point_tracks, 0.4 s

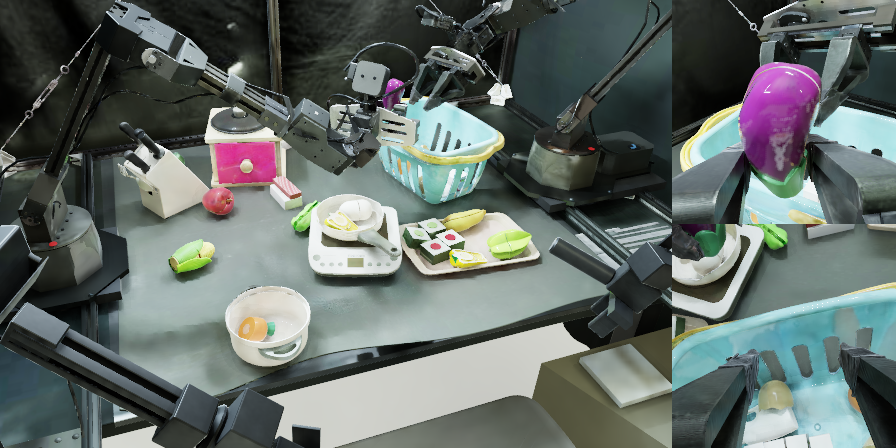R 160 -230 1165, -70 72 -1, -39 -37 84, 44. L 103 -208 1087, 44 -52 74, 90 24 -36, 24. Camera 635, 0 -83 -56
0: (465.0, 56.3, 1.165)
1: (429.7, 105.4, 1.137)
2: (412.4, 98.5, 1.192)
10: (367.1, 133.9, 0.999)
11: (405.9, 108.2, 1.080)
12: (382.8, 103.9, 1.095)

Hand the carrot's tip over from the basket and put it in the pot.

0: (464.4, 57.8, 1.162)
1: (427.5, 113.3, 1.168)
2: (418.3, 103.4, 1.223)
10: (367.1, 133.9, 0.999)
11: (401.9, 107.4, 1.082)
12: (386.6, 104.6, 1.093)
